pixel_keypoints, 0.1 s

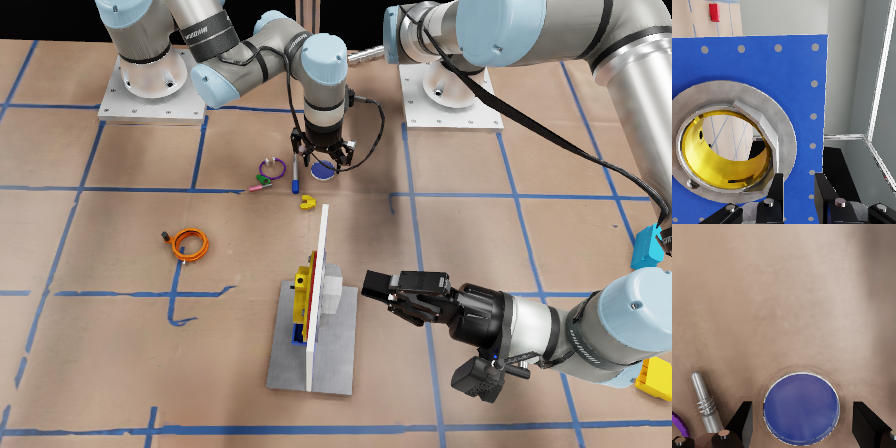R -29 -132 988, -4 48 88, 97 23 -9, 68. L 46 79 568, -96 -27 10, 5 -51 -86, 23. Camera 814, 6 -49 -87

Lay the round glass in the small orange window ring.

R488366508470412507504423508 L624630500537581503533598497
